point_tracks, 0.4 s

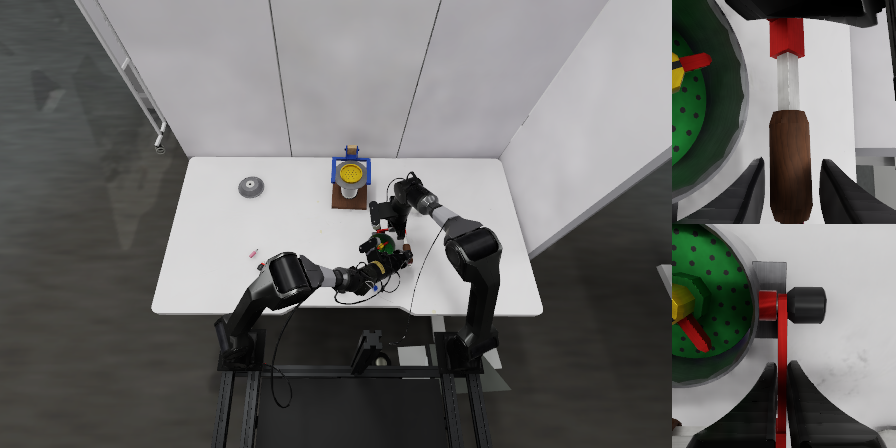R 179 12 1101, -7 49 87, -8 -87 48, 5. L 209 98 1045, 71 -24 66, 54 -42 -73, 30. Camera 1043, 1 -47 -88
0: (400.4, 208.1, 0.996)
1: (392.3, 231.2, 1.095)
2: (391.1, 224.5, 1.107)
10: (379.8, 269.1, 0.966)
11: (410.2, 253.2, 1.027)
12: (398.9, 259.1, 1.064)

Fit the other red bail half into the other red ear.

0: (400.3, 208.1, 0.996)
1: (392.2, 230.5, 1.096)
2: (391.2, 225.1, 1.106)
10: (367.4, 271.0, 0.943)
11: (398.4, 254.8, 1.007)
12: (387.4, 260.8, 1.042)
